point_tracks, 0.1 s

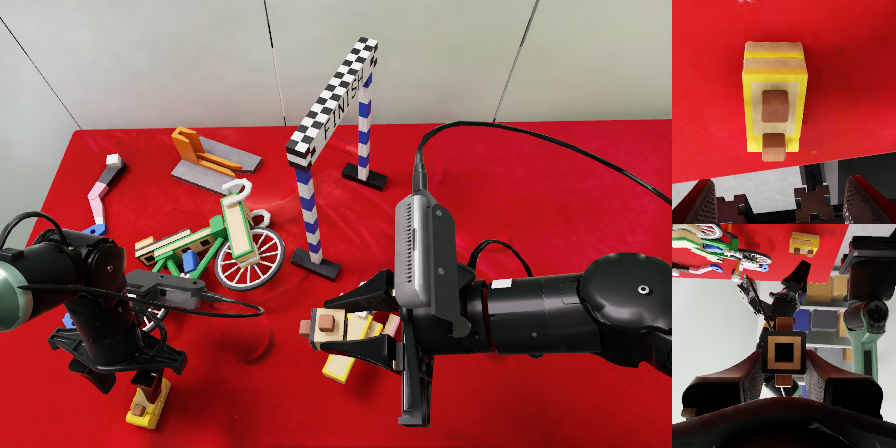R 2 93 427, -89 16 43, -7 88 -47, 31. L -259 205 595, -5 81 59, 98 15 -13, 55. Camera 693, -4 -52 -85
0: (472.4, 316.2, 0.375)
1: (340.3, 299.5, 0.439)
2: (336.6, 354.6, 0.415)
10: (108.4, 321.3, 0.524)
11: (158.9, 391.8, 0.590)
12: (103.9, 380.2, 0.600)

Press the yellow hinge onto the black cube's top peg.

0: (472.4, 316.0, 0.375)
1: (339.2, 315.4, 0.432)
2: (337.8, 337.1, 0.422)
10: (111.4, 327.5, 0.532)
11: (160.7, 397.0, 0.597)
12: (106.1, 385.0, 0.607)
